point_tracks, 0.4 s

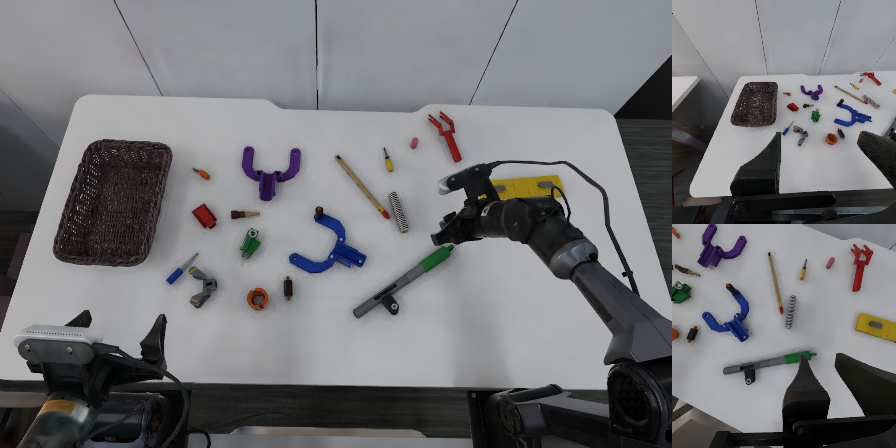R 223 -5 808, -21 3 98, 90 -39 20, 39. L -299 138 607, 2 -57 82, 100 5 1, 99. Camera 903, 3 -41 -91
0: (491.6, 219.1, 0.691)
1: (442.1, 227.6, 0.803)
2: (469.0, 215.4, 0.814)
10: (78.3, 400.3, 0.508)
11: (164.8, 325.0, 0.608)
12: (79.5, 320.5, 0.606)

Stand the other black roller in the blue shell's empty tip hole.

0: (491.6, 219.1, 0.691)
1: (442.0, 227.7, 0.802)
2: (469.1, 215.3, 0.815)
10: (82.7, 286.3, 0.509)
11: (169.8, 252.1, 0.624)
12: (90.2, 250.0, 0.625)
